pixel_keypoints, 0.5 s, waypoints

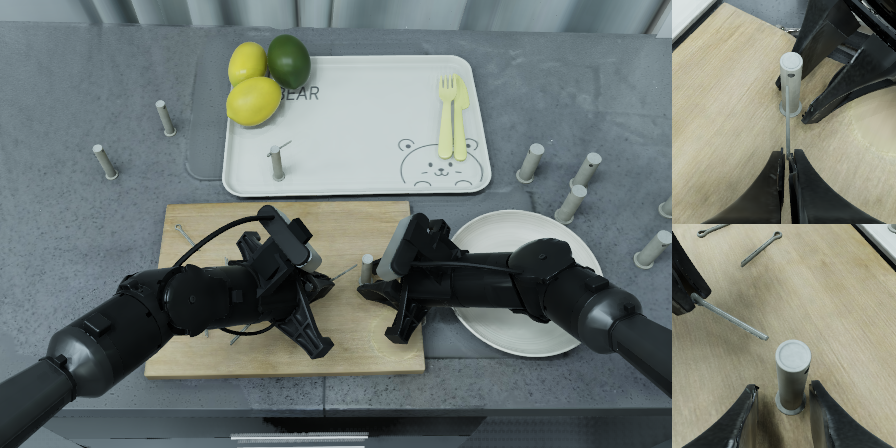R 45 68 736, -72 7 69, 37 -80 47, 25. L -17 71 691, 58 3 81, 56 71 -43, 2. Camera 705, -1 -51 -86

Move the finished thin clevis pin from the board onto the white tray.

R620579497528604496542552498 L414602500492600501483582498
